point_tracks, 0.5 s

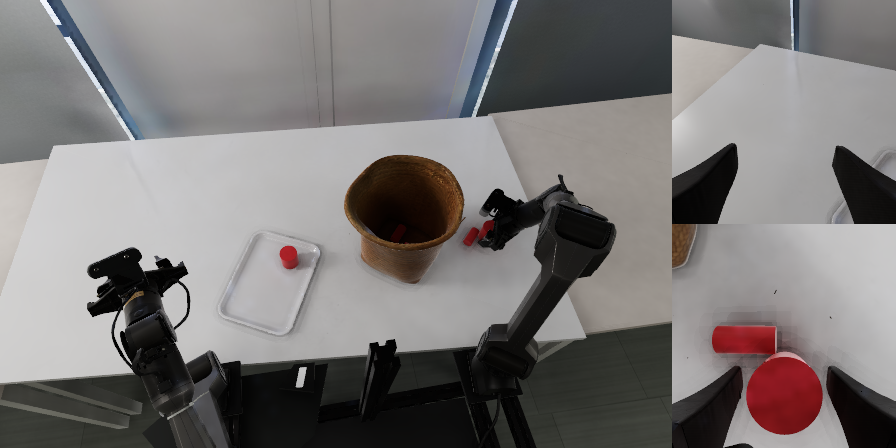R 411 22 1088, -29 32 90, 58 -69 43, 72. L -376 88 770, -47 -34 81, 86 -40 33, 79. Camera 972, -2 -53 -85
0: (521.5, 217.3, 0.980)
1: (482.4, 244.6, 1.068)
2: (496.9, 220.5, 1.108)
10: (142.7, 302.0, 0.672)
11: (163.3, 259.3, 0.786)
12: (109.7, 282.1, 0.753)

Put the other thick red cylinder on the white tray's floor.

0: (521.6, 217.5, 0.980)
1: (485.6, 238.9, 1.077)
2: (493.7, 225.8, 1.099)
10: (142.8, 301.9, 0.672)
11: (163.5, 259.3, 0.786)
12: (109.6, 282.2, 0.753)
